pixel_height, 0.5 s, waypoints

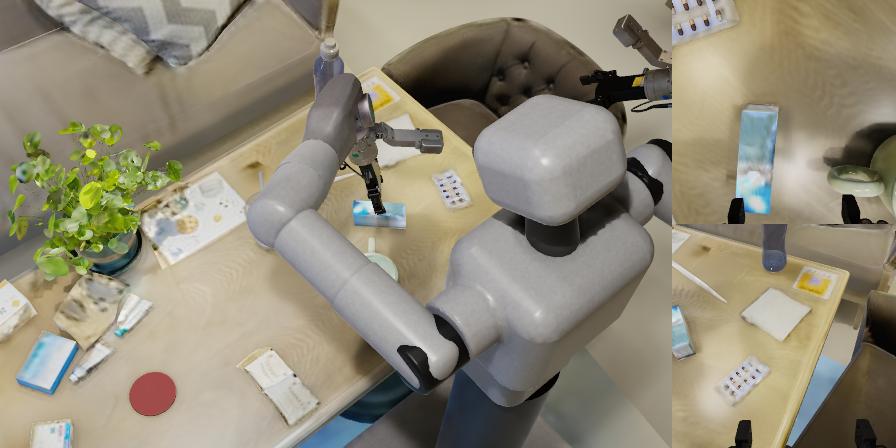R 472 1204 1128, -73 57 39, 46 -1 89, 70. L 86 1370 1011, 25 97 3, 4 2 -100, 69. Camera 1521, 0 83 56, 100 0 0

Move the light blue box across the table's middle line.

L377204065505489481501
